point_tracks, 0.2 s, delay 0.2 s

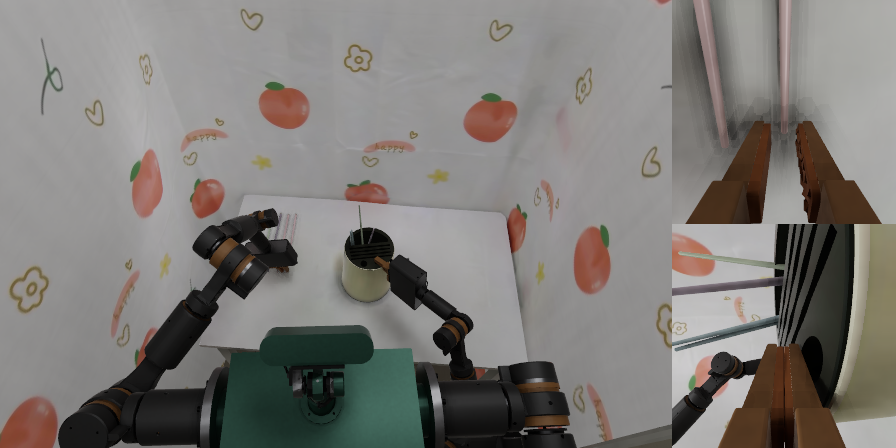R 121 105 1145, -67 -49 56, 13 66 74, 0. L -172 149 1344, 27 53 80, 96 -8 -27, 11. Camera 1207, -2 -57 -82
0: (412.2, 286.0, 1.078)
1: (379.0, 259.2, 1.137)
2: (379.4, 263.4, 1.152)
10: (269.2, 251.8, 1.247)
11: (288.4, 268.8, 1.339)
12: (279.6, 269.3, 1.348)

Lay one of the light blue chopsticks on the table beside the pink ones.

0: (412.2, 286.1, 1.078)
1: (379.0, 259.3, 1.137)
2: (379.4, 263.5, 1.152)
10: (268.9, 251.1, 1.243)
11: (288.1, 268.3, 1.335)
12: (279.4, 268.8, 1.344)
